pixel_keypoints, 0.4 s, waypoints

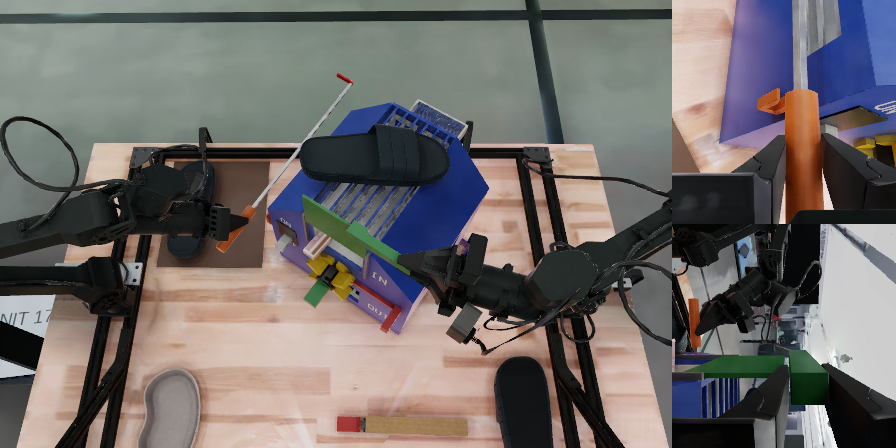R 93 52 673, -95 -27 14, -1 -43 -90, 16. L -177 -6 914, 77 2 63, 63 12 -77, 18. Camera 1020, -1 -43 -90

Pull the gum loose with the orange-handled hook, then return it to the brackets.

R657595500567562492569552508 L351504519416510519410508508
